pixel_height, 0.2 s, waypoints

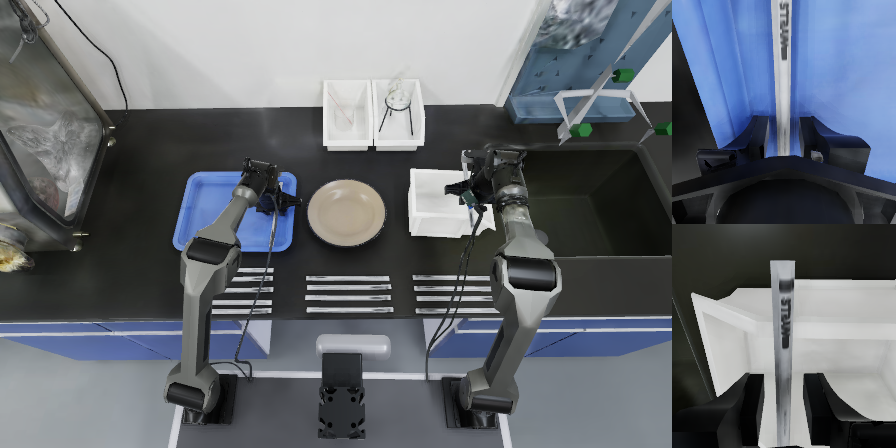R 338 841 542, 2 97 24, -100 1 6, 28. L -188 943 576, 1 99 14, -100 0 6, 27. Camera 970, -1 87 49, 100 1 0

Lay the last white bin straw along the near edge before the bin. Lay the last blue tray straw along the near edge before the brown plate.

R469205110496500500472 L276214009498500500473
